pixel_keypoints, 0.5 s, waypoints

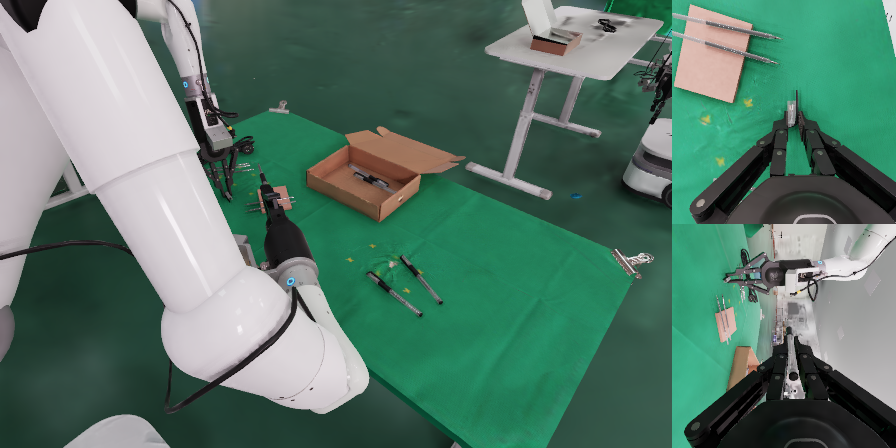R -138 -65 856, -31 -60 74, 0 -77 -63, 8. L -286 -83 1129, 17 91 37, -86 32 -40, 14. Camera 663, 0 -77 -63

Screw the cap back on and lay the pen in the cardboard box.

R444506500431457497430445503 L400322400406401403414399397
